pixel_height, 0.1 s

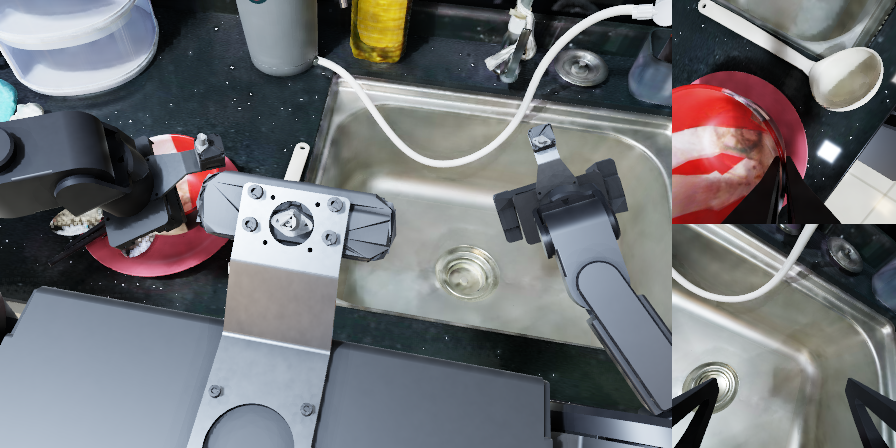R 286 627 454, 17 61 77, 91 -39 11, 99. L -181 546 358, 26 93 26, 33 17 -93, 5. Camera 660, 0 84 54, 100 0 0

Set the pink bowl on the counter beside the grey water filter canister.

R550189033500500500501 L175217119502501499495
